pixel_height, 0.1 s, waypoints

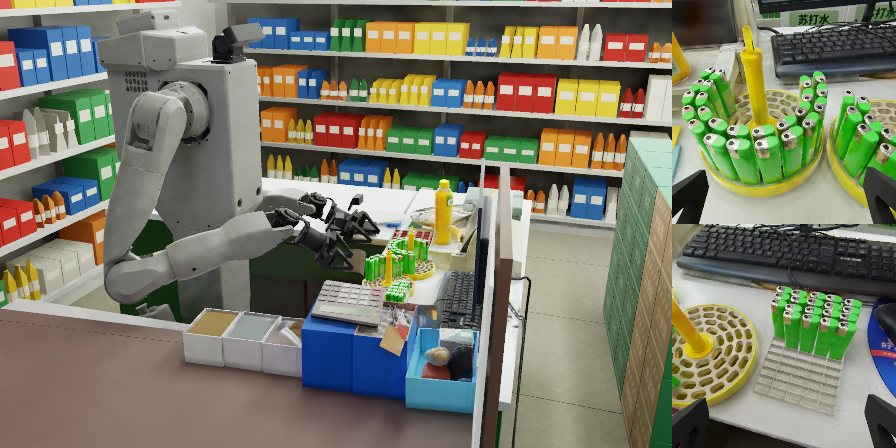R 36 727 1700, 85 52 0, -2 2 -100, 89. L 116 758 1975, 87 36 -32, -35 2 -94, 89. Camera 877, 0 34 94, 100 0 0

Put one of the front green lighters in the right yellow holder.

R349261147498498502500
